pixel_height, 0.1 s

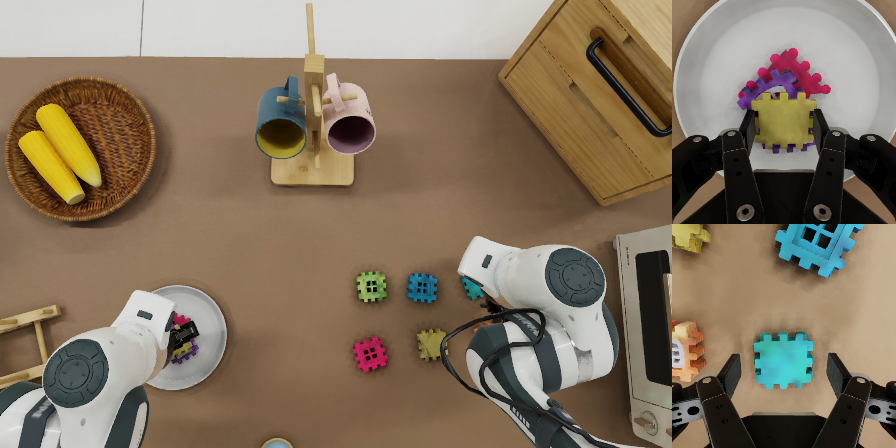R 275 890 20, -2 100 0, -31 -1 95, 77. L -289 873 -85, -2 100 0, 90 2 43, 52. Camera 911, 1 99 15, 100 -1 0

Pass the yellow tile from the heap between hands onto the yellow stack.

R477284055497501512511 L172342068502502488490
